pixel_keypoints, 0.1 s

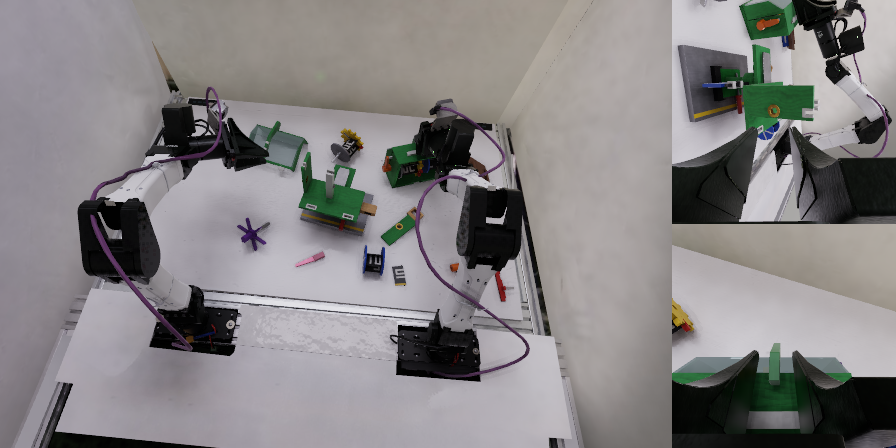R 253 -259 1028, -25 -71 66, 97 -22 14, 34. L -185 -171 872, 87 -20 44, 37 -32 -87, 33. Camera 922, 2 -47 -88

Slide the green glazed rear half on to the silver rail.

R604404499583369501589367497 L377406500428388496424406504
